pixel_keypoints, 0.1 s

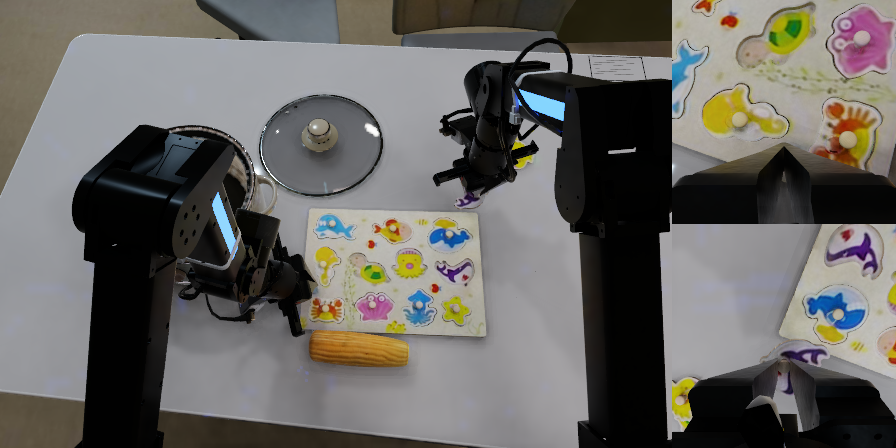R 236 -54 892, 5 49 87, -95 30 -11, 11. L -38 101 886, 51 18 84, 26 90 -35, 0. Camera 850, -6 -46 -89

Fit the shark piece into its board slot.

R647434474640495476627492483 L431590502473612505470596505
